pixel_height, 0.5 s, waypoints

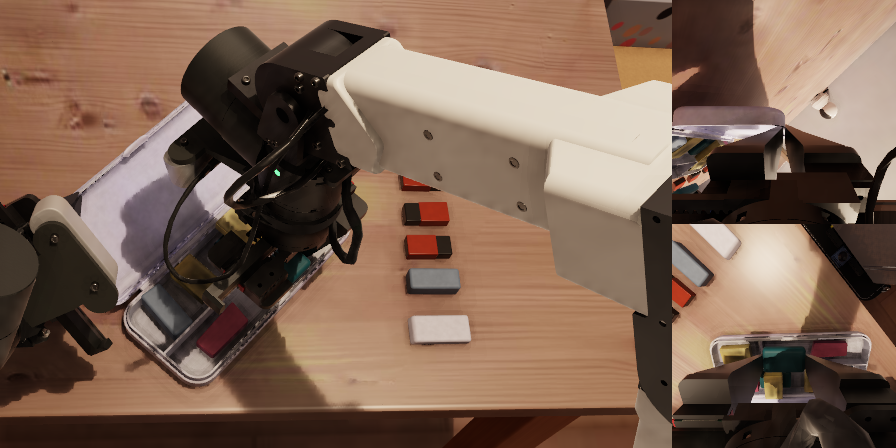R 54 643 295, 0 100 0, -65 0 -76, 43. L -114 622 327, 23 46 86, -60 -63 49, 2. Camera 696, 13 88 46, 99 -15 0

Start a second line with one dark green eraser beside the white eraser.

R374278056501530500490 L068205074500500500498
